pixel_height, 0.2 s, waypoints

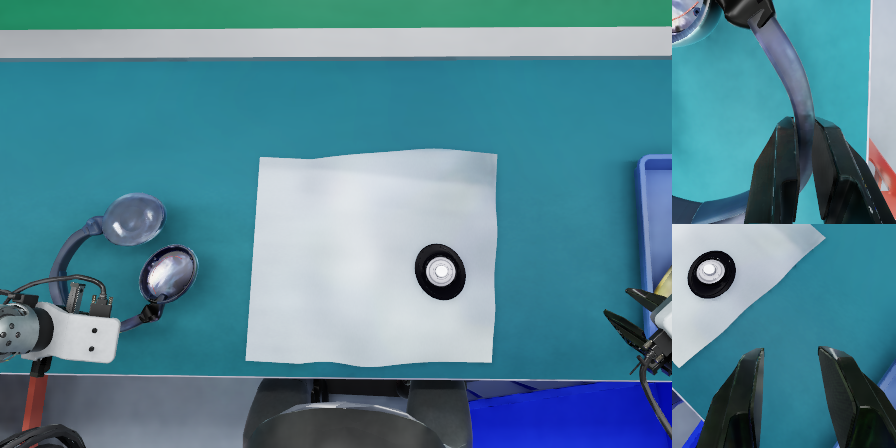R 308 670 -13, -46 71 52, 75 1 66, 29. L -326 757 -45, 24 97 -5, -14 -2 -99, 8. Camera 829, -2 99 12, 100 2 0

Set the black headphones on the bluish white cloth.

R625307159500499500501 L100328078502500498492
